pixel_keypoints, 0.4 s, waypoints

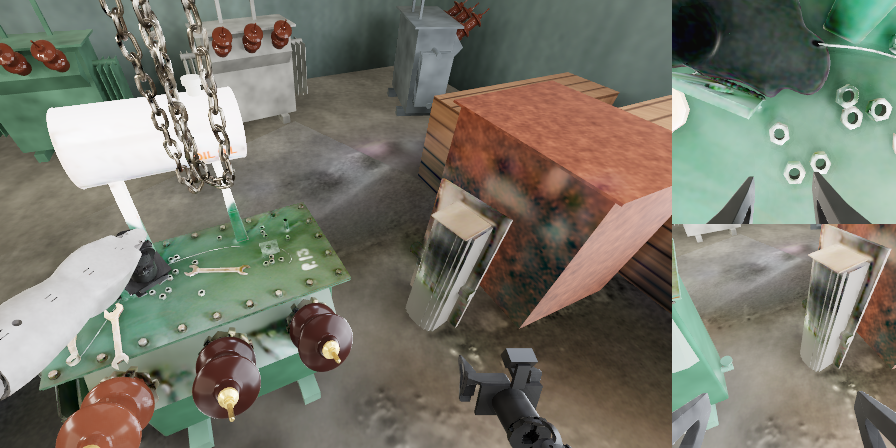R 289 267 643, -2 -35 93, 100 1 3, 89. L -483 162 866, -26 52 81, 66 -51 55, 35. Base. Camera 775, 1 -72 -69

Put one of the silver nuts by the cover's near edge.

R681788500 L305567517325584517302606511 B500500499
